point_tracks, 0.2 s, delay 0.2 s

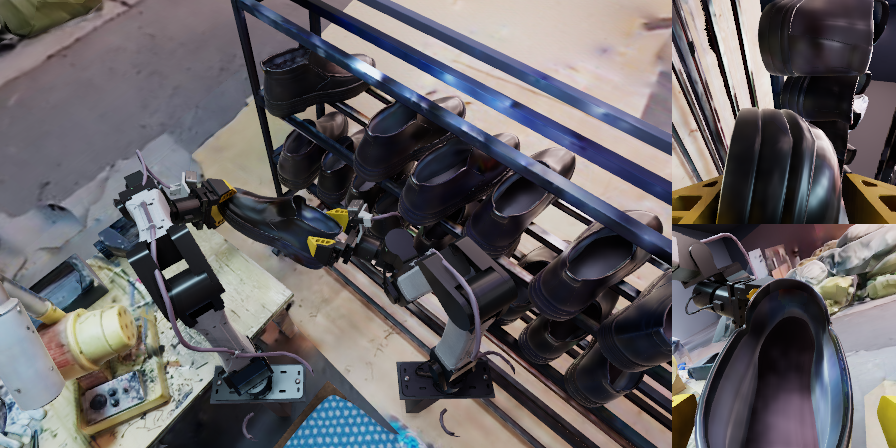R -32 9 869, -91 -40 12, 35 -56 75, 94. L -254 -56 915, 71 -24 66, 33 -71 -62, 52. Camera 934, -1 -53 -85
0: (370.7, 250.1, 0.854)
1: (311.8, 243.2, 0.826)
2: (330.9, 214.6, 0.912)
10: (179.5, 211.6, 0.836)
11: (231.6, 188.8, 0.892)
12: (226.7, 211.5, 0.937)

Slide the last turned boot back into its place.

0: (354.7, 243.2, 0.864)
1: (300.1, 230.0, 0.850)
2: (313.2, 212.7, 0.906)
10: (176.2, 206.1, 0.826)
11: (227.5, 185.4, 0.883)
12: (227.0, 195.2, 0.905)
